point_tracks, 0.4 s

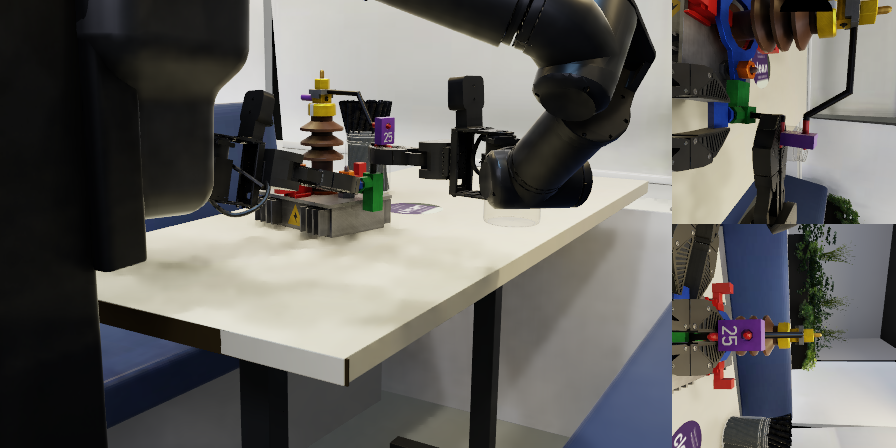R 68 -115 1299, -67 -11 74, 74 -13 65, 8. L 15 -63 1276, 74 12 67, 66 9 -74, 29. Camera 297, 0 -98 -21
0: (433.1, 157.9, 1.211)
1: (371.5, 154.8, 1.290)
2: (383.7, 153.5, 1.309)
10: (287.8, 172.5, 1.196)
11: (356.0, 185.6, 1.258)
12: (335.5, 183.8, 1.294)

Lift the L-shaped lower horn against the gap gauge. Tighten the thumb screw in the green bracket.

0: (433.1, 157.0, 1.211)
1: (373.2, 153.2, 1.293)
2: (381.8, 152.3, 1.306)
10: (291.9, 173.0, 1.190)
11: (350.5, 186.2, 1.269)
12: (342.3, 182.3, 1.283)
